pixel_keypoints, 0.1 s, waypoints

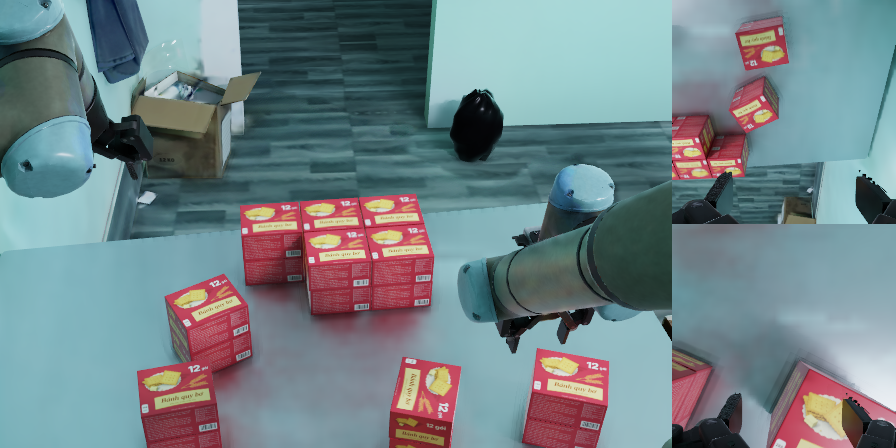R 299 175 1336, -3 70 71, 98 -12 16, 74. L -285 -63 1063, -2 41 91, -100 3 -4, 87. Camera 1137, 0 -78 -62

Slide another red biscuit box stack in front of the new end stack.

R729632476682709484746709473 L237343500214423500309420500
